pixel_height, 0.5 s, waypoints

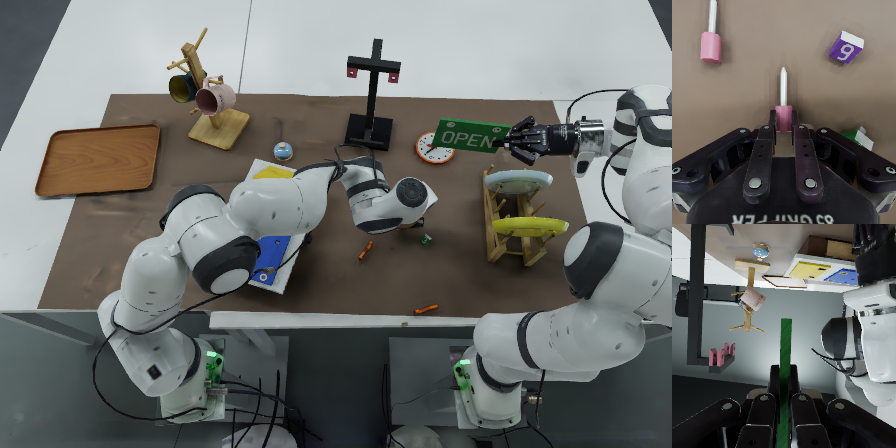R 396 836 640, -96 24 15, -14 8 -99, 8. L 181 1121 551, 6 97 24, 99 -1 -16, 18. Camera 1145, 0 90 44, 100 0 0

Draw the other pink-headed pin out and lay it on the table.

R523160285503499498492 L400223015503500501483
